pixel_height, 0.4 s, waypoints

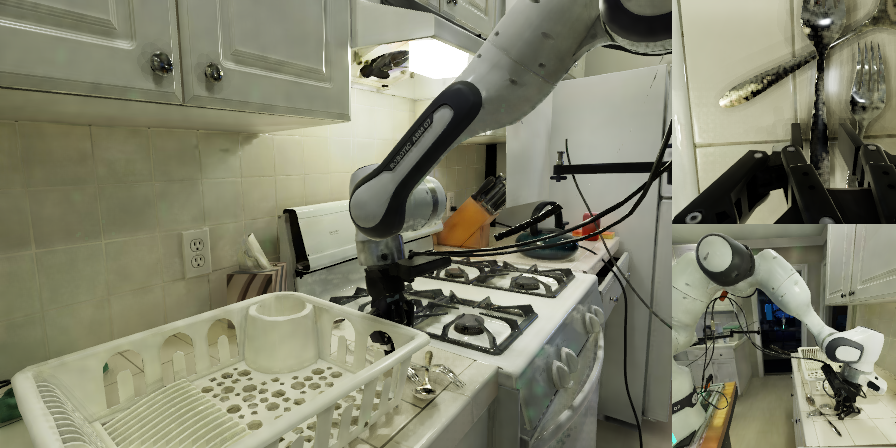R 104 348 688, 13 98 -17, -69 -3 -73, 29. Camera 365, 0 15 99, 100 2 0

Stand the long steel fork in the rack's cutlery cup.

R395354014500501500471
